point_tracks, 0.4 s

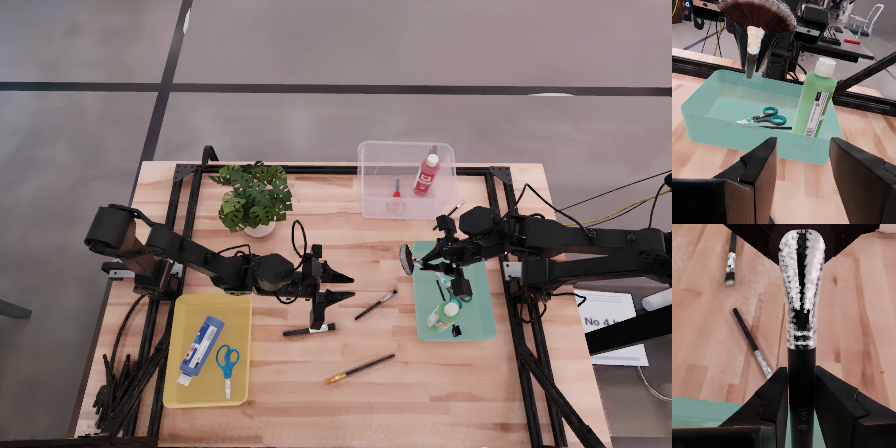R 202 93 929, -76 33 56, -12 -92 38, 11. L 29 138 887, 97 9 21, 5 81 -58, 28. Camera 1035, 0 -43 -90
0: (474.6, 249.4, 0.861)
1: (426.0, 271.5, 0.923)
2: (423.3, 258.3, 0.935)
10: (294.4, 284.5, 0.862)
11: (350.0, 297.7, 0.873)
12: (348.4, 277.8, 0.901)

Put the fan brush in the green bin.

0: (481.2, 250.7, 0.900)
1: (457.6, 273.4, 1.001)
2: (453.6, 266.2, 1.008)
10: (303.5, 310.8, 0.821)
11: (349.8, 332.6, 0.873)
12: (346.2, 312.1, 0.904)
